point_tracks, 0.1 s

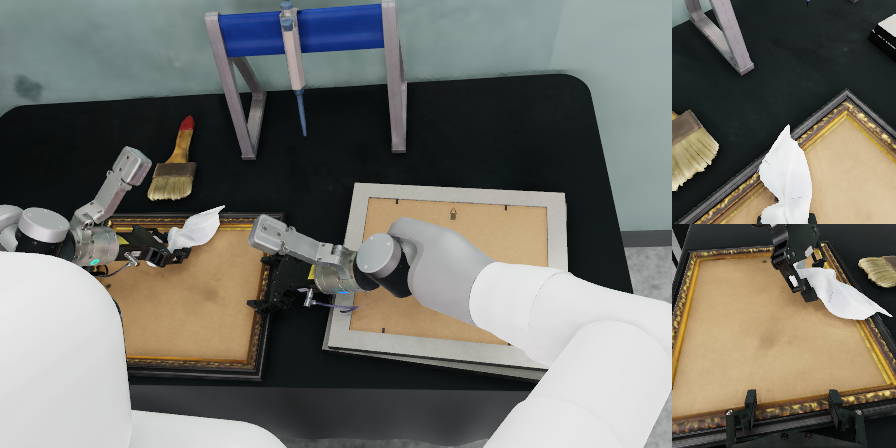R -116 93 958, -76 14 64, 23 -86 46, 69. L -274 36 1008, 50 2 87, 73 52 -44, 40. Camera 875, -14 -51 -85
0: (318.8, 275.6, 0.881)
1: (255.5, 307.8, 0.937)
2: (271.4, 257.7, 0.979)
10: (115.2, 246.3, 0.904)
11: (184.7, 255.1, 0.994)
12: (162.8, 236.0, 1.021)

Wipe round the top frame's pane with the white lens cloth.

0: (321.0, 278.2, 0.884)
1: (258.5, 310.5, 0.941)
2: (274.4, 260.7, 0.982)
10: (96.4, 247.0, 0.911)
11: (165.5, 254.7, 1.004)
12: (146.5, 237.9, 1.027)
